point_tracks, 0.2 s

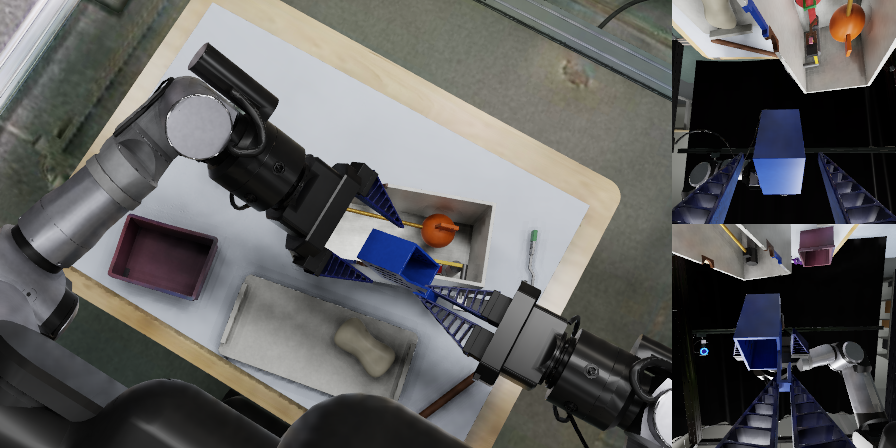R 108 83 827, -84 -43 33, -50 85 -17, 13. L 54 32 874, 71 51 48, 50 -85 17, 76. Camera 1125, 0 -20 -98
0: (526.5, 346.5, 0.787)
1: (436.3, 283.8, 0.829)
2: (422.8, 308.3, 0.824)
10: (308.3, 197.6, 0.816)
11: (399.4, 216.7, 0.882)
12: (360.6, 284.2, 0.866)

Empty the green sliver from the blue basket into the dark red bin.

0: (526.6, 346.4, 0.787)
1: (433.7, 288.4, 0.828)
2: (425.5, 303.5, 0.825)
10: (312.7, 200.1, 0.821)
11: (402.5, 219.4, 0.887)
12: (364.6, 285.6, 0.871)
